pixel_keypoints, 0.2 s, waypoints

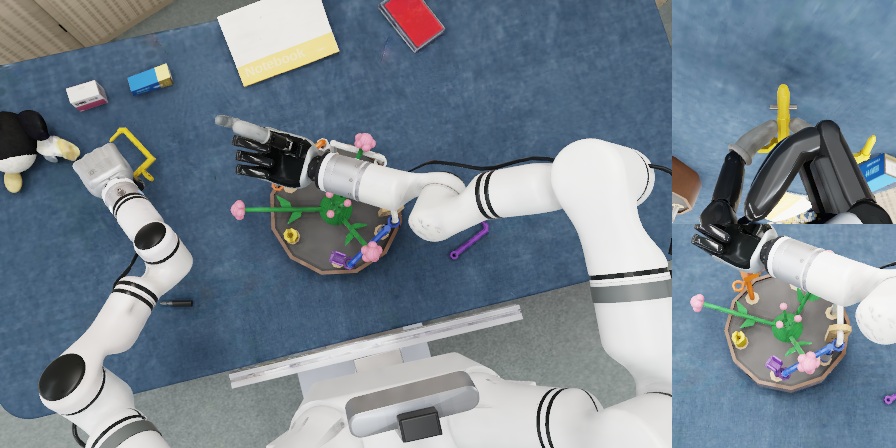R -146 -138 697, -56 -51 -66, -60 -30 74, 46, tips -23 96 123, -38 135 140, -30 83 79, -44 83 63, -60 81 54. L -395 -90 971, 29 -9 95, -70 -70 15, 10, tips 15 101 115, 41 112 136, 32 81 77, 43 81 61, 56 86 48. Camera 1008, 0 -10 -99

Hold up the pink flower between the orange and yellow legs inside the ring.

R439458503398376516377374526t500500500i500500500 L252432500296426499302436501t500500500i500500500
